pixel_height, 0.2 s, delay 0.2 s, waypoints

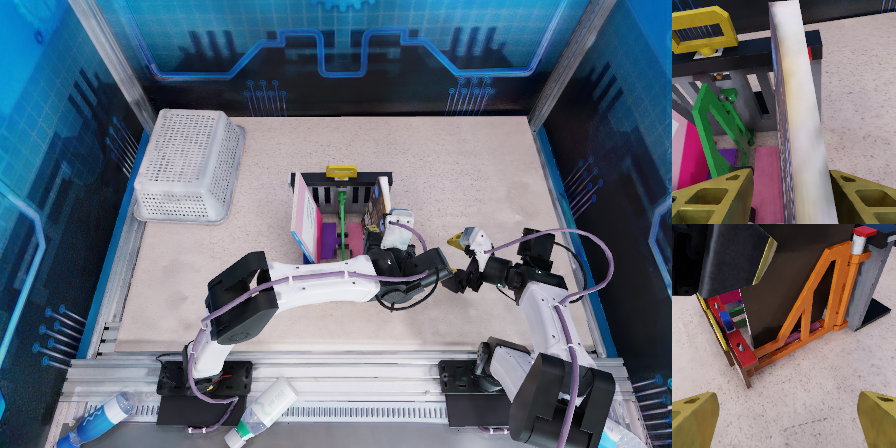R 229 820 379, -79 37 48, 52 0 85, 69. L 95 793 427, -7 43 90, 99 15 0, 36. Camera 970, -1 87 49, 100 1 0

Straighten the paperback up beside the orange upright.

R446256150500500500501 L385239195499500499501
